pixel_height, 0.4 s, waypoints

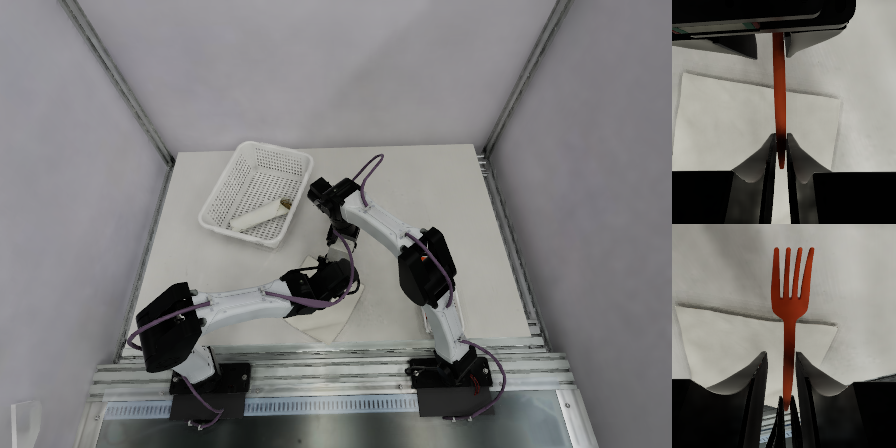R 8 883 431, 11 99 13, 95 -6 -32, 21. L -12 884 354, 25 68 69, 94 0 -34, 5. Camera 983, -1 86 51, 100 2 0

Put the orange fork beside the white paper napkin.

R358245125501499500501 L319294085500499501495
